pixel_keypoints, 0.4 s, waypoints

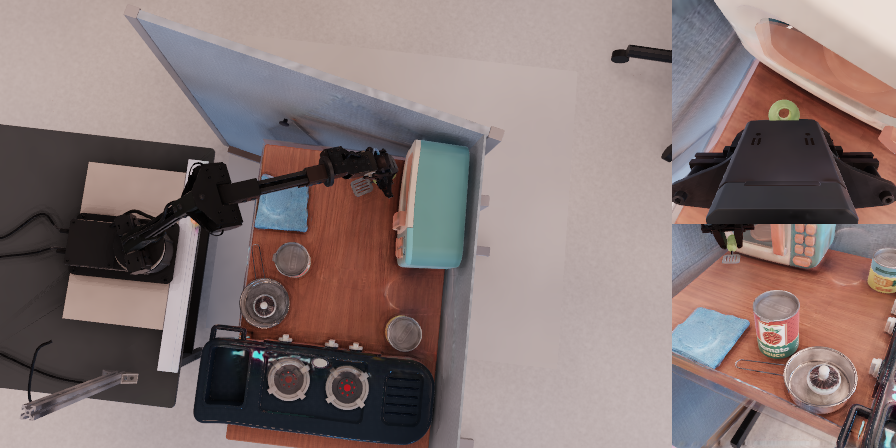R 93 -95 1114, 26 4 97, 37 92 -13, 21. Camera 1155, 0 -12 -99

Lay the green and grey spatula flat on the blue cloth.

R459442502477444500480458503
